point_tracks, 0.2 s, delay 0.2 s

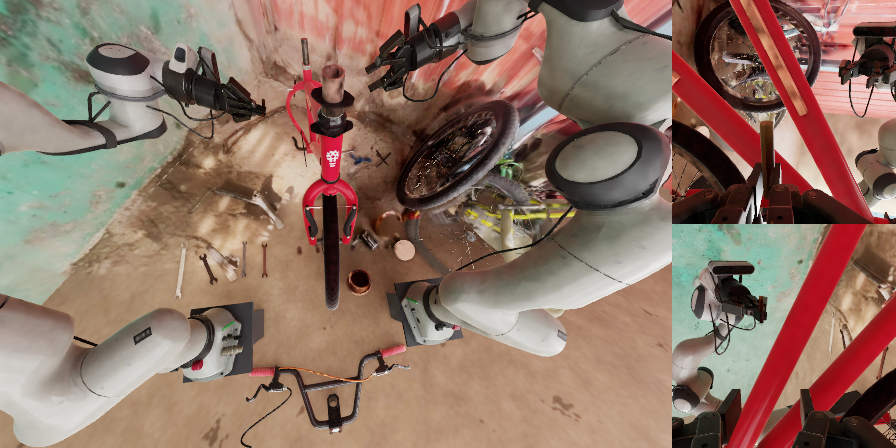R 100 -416 538, -90 40 19, 30 22 93, 50. L -227 -344 572, 94 17 29, 34 -33 -88, 10. Camera 1106, 6 -31 -95
0: (411.9, 55.0, 0.515)
1: (369.4, 66.7, 0.506)
2: (372.5, 89.7, 0.571)
10: (217.1, 96.4, 0.537)
11: (261.4, 106.7, 0.559)
12: (261.6, 115.2, 0.585)

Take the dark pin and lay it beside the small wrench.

0: (437.0, 76.2, 0.491)
1: (390.5, 103.3, 0.532)
2: (400.2, 116.7, 0.585)
10: (207.0, 145.9, 0.575)
11: (248.9, 161.8, 0.635)
12: (247.2, 165.0, 0.650)
